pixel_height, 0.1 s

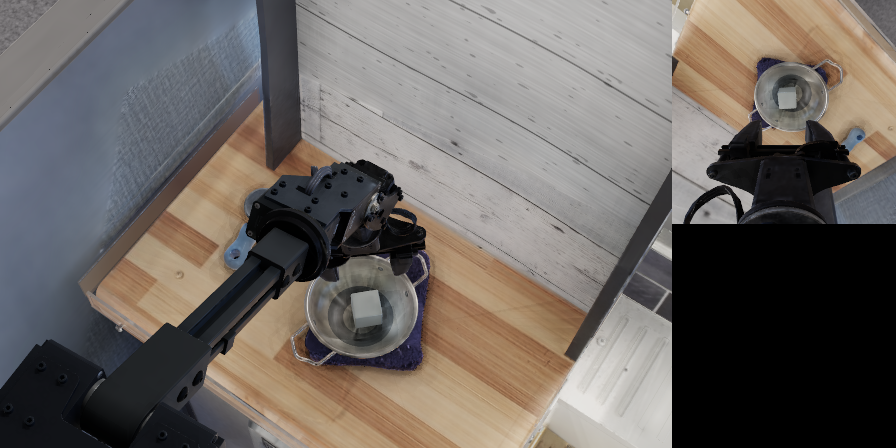R 23 754 352, 9 99 14, -99 10 -7, 44. Camera 858, 0 89 46, 100 0 0

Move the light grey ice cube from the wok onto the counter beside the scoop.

R369277093495499504499
